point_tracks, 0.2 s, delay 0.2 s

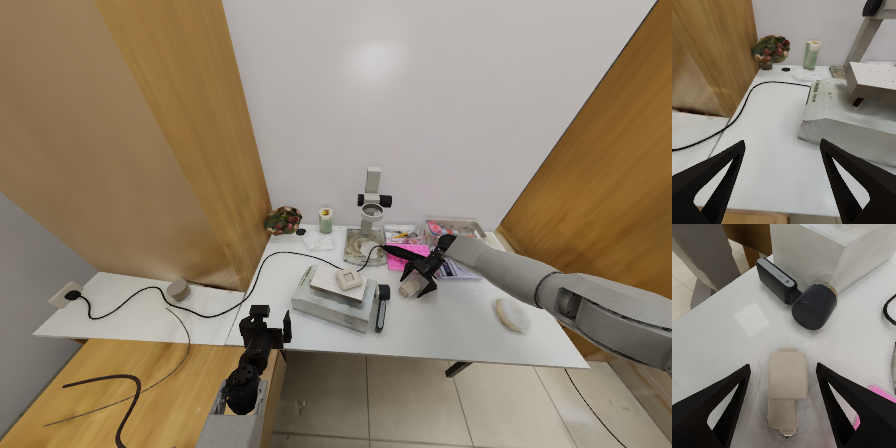R 282 238 799, -62 77 11, -57 -54 62, 80. L -190 271 637, 0 -33 94, 100 2 0, 89. Base. Camera 746, 1 -74 -67
0: (432.3, 263.2, 0.786)
1: (421.6, 297.2, 0.768)
2: (400.8, 277.9, 0.830)
10: (258.9, 349.9, 0.524)
11: (290.8, 314.5, 0.637)
12: (254.5, 314.1, 0.637)
base: (0.000, 0.000, 0.000)

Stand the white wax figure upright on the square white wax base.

0: (431.0, 263.7, 0.791)
1: (420.4, 297.4, 0.774)
2: (399.8, 278.2, 0.835)
10: (258.8, 349.9, 0.524)
11: (290.7, 314.5, 0.637)
12: (254.4, 314.0, 0.637)
